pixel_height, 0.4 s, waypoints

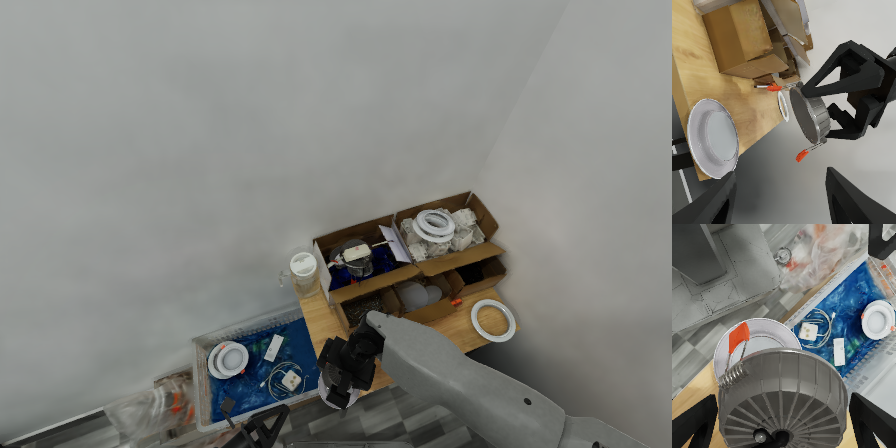R 9 853 146, -31 92 -23, -89 -19 41, 82. L -119 872 75, 75 8 65, 26 -95 -19, 54. Base. Camera 998, 0 83 56, 100 0 0

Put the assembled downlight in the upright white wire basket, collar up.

R340380097530476467478 L298408055476516478502
